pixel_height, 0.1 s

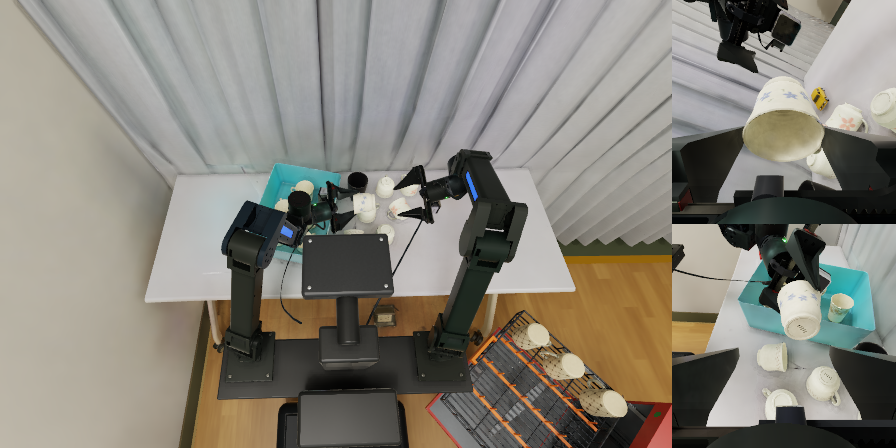R 178 739 463, -85 52 0, -3 -5 100, 83. L 61 785 486, 93 9 34, 6 91 -42, 66. Camera 993, 0 88 47, 100 0 0

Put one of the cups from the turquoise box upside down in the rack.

R395200257497501503501 L357204215498501495459
